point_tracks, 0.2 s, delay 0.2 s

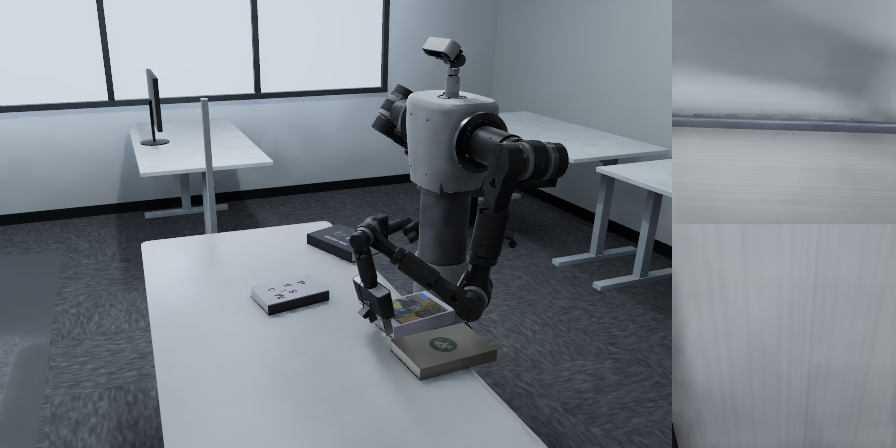R 100 63 2462, -70 25 -67, 1 94 33, 44. L 130 291 1808, 23 86 45, -48 -30 83, 80. Camera 929, 0 -94 -34
0: (380.9, 232.2, 2.542)
1: (361.3, 232.4, 2.451)
2: (361.3, 247.4, 2.472)
10: (372.1, 290.5, 1.754)
11: (371.6, 316.7, 1.850)
12: (390.1, 331.6, 1.767)

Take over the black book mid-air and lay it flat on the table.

0: (375.0, 224.4, 2.491)
1: (356.6, 230.4, 2.401)
2: (356.6, 235.2, 2.408)
10: (361.1, 284.0, 1.722)
11: (358.3, 306.7, 1.826)
12: (376.7, 325.1, 1.750)
